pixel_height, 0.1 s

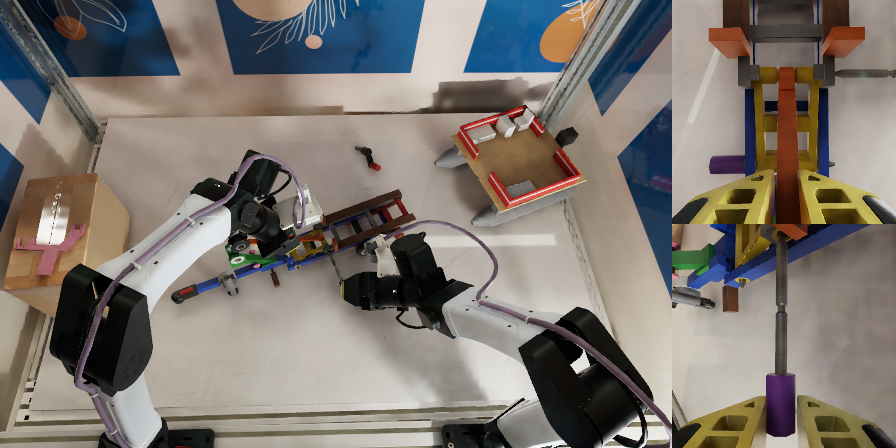R 26 842 312, -75 61 25, 66 71 26, 14. L -84 801 402, 41 90 17, 40 -1 -92, 10. Camera 905, 0 88 48, 100 0 0

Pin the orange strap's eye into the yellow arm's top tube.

R347288063500501500486 L292239104500500500490
